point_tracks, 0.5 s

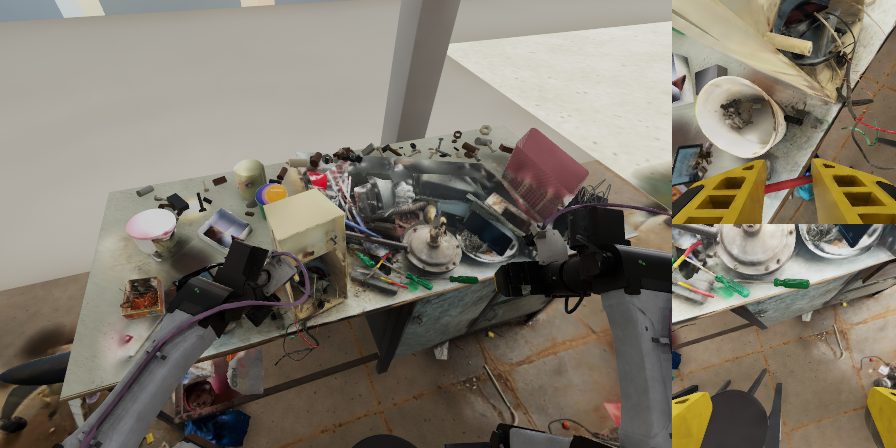R 393 119 651, -3 24 97, 100 -3 3, 94. L -159 157 704, 10 16 98, 73 66 -18, 27. Camera 856, 2 -67 -74
0: (570.4, 277.0, 0.534)
1: (499.6, 282.6, 0.649)
2: (553.9, 280.7, 0.653)
10: (243.8, 298.2, 0.586)
11: (271.8, 301.9, 0.699)
12: (257.2, 287.1, 0.708)

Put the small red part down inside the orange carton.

10: (207.7, 282.9, 0.597)
11: (241.0, 286.1, 0.712)
12: (229.0, 272.0, 0.719)
